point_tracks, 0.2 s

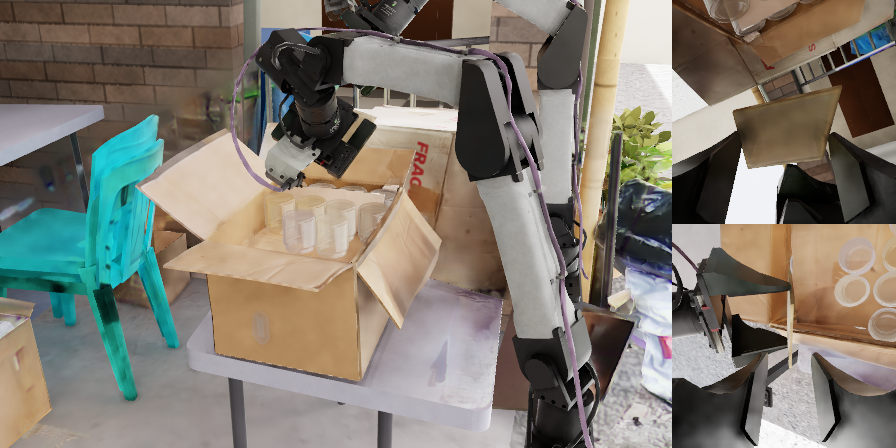R 43 -229 1173, -65 76 6, 24 13 96, 38. L 6 -150 1160, 9 31 95, -82 -52 24, 76. Camera 693, -1 -92 -39
0: (410.8, 25.5, 1.166)
1: (358.7, 77.2, 1.145)
2: (365.8, 88.3, 1.201)
10: (333.2, 95.1, 1.046)
11: (315.6, 116.1, 1.172)
12: (364.6, 145.4, 1.149)

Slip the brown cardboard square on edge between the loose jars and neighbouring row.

0: (409.3, 26.0, 1.167)
1: (357.3, 77.8, 1.147)
2: (364.5, 88.7, 1.202)
10: (332.0, 95.1, 1.048)
11: (316.3, 115.4, 1.173)
12: (361.7, 143.6, 1.152)
